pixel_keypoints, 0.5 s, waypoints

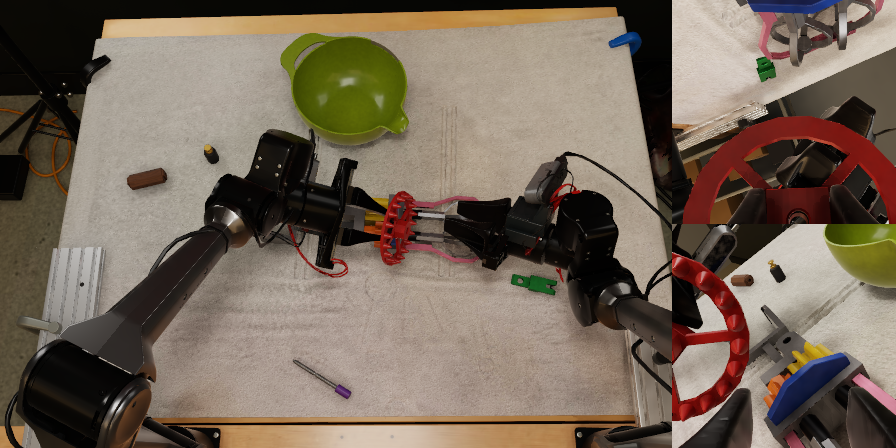R 171 -9 907, -86 -29 43, 51 -52 68, 40. L 65 2 879, 91 22 35, 23 -97 3, 26. Camera 968, -7 -37 -93

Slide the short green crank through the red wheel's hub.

R721514503633473527653483535 L466471500549492500546513500
